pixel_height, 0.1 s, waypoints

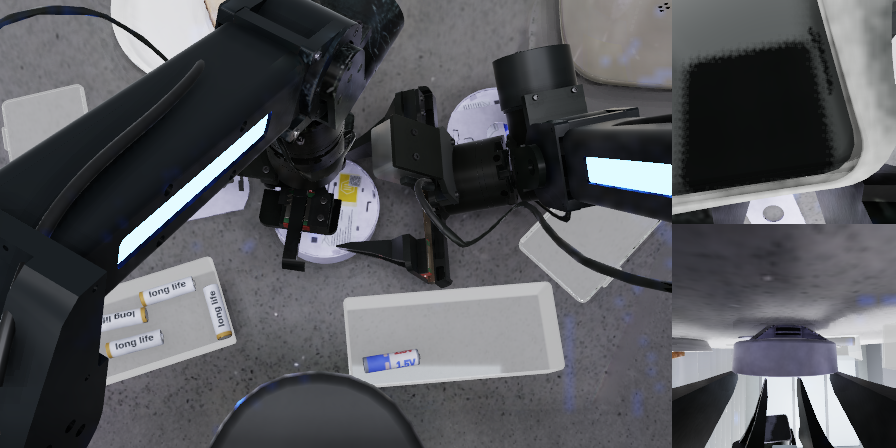R 10 672 236, -91 42 -4, 3 -1 -100, 82. L -22 656 236, 1 100 -1, -15 0 -99, 32. Camera 719, 0 95 30, 100 0 0

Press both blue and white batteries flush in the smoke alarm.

R356207032499503493499 L312197055500499500501
